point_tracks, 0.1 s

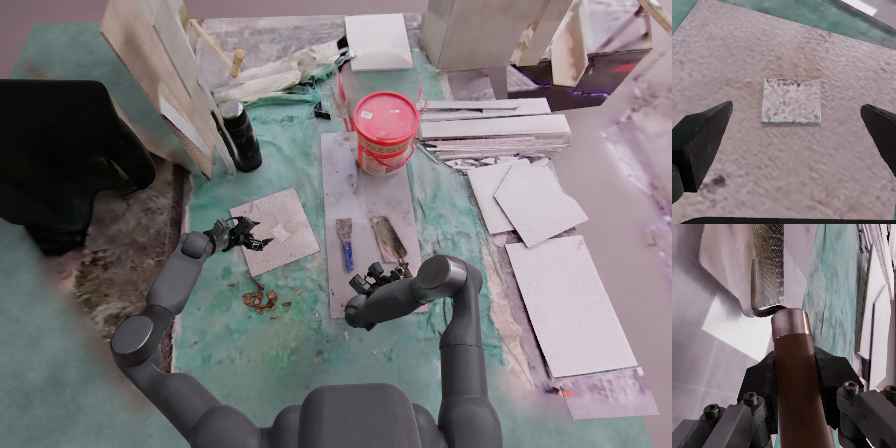R 242 151 1392, 57 -37 74, 41 -65 -64, 26. L -253 26 1413, 58 -16 80, 65 68 -34, 82. Camera 1383, -2 -43 -90
0: (388.5, 282.9, 1.304)
1: (401.1, 270.5, 1.407)
2: (407.9, 262.9, 1.378)
10: (239.6, 237.5, 1.317)
11: (274.0, 241.1, 1.396)
12: (257.3, 221.7, 1.430)

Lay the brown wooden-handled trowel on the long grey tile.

0: (388.6, 283.2, 1.308)
1: (399.9, 272.5, 1.417)
2: (409.7, 261.4, 1.374)
10: (239.6, 237.5, 1.317)
11: (274.0, 241.2, 1.395)
12: (257.2, 221.6, 1.430)
